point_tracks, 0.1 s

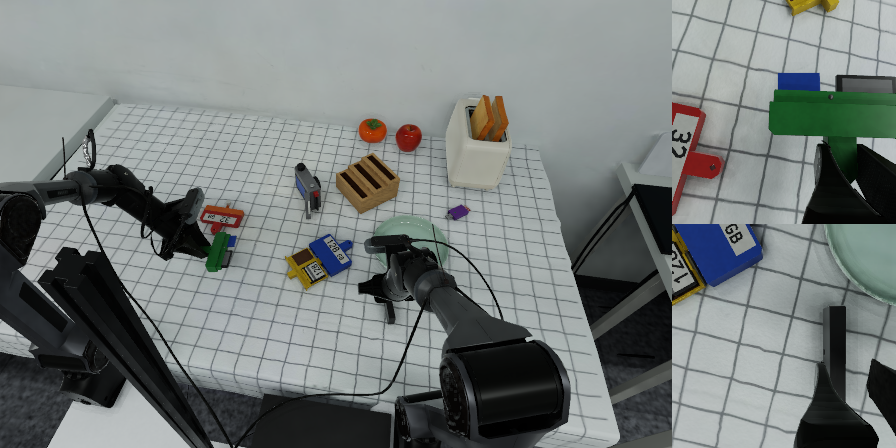R 112 141 791, -3 34 94, 100 -7 6, 32. L -296 55 841, 54 60 59, -2 71 -70, 20. Camera 766, 1 -62 -78
0: (401.0, 280.4, 0.678)
1: (377.5, 292.8, 0.789)
2: (402.1, 290.9, 0.792)
10: (158.1, 216.0, 0.770)
11: (200.0, 255.9, 0.827)
12: (204.8, 242.3, 0.855)

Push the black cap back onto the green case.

0: (400.7, 279.5, 0.680)
1: (377.4, 291.8, 0.792)
2: (401.8, 289.8, 0.795)
10: (158.1, 216.1, 0.770)
11: (201.2, 252.6, 0.834)
12: (203.7, 245.8, 0.848)
